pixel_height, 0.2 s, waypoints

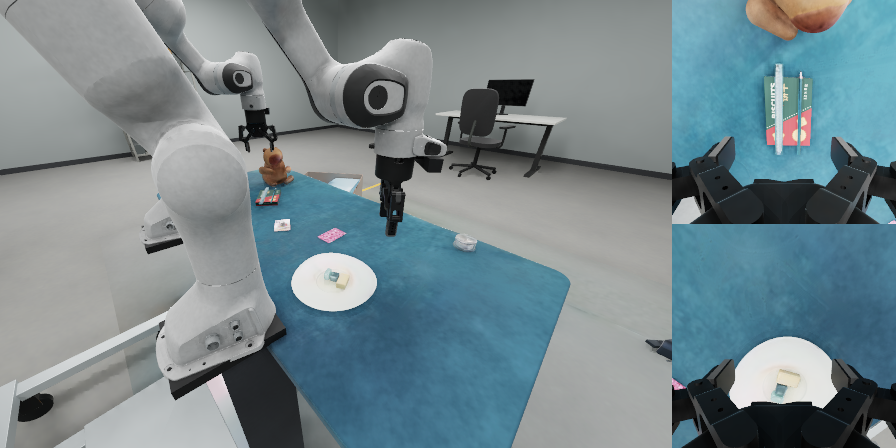R 115 274 497, -2 100 -2, -2 -2 -100, 85. L -311 240 1052, 0 100 0, 100 0 8, 85. Camera 450, 0 49 87, 100 0 0

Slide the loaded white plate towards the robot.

R380212201502499498501 L260150211500500500501
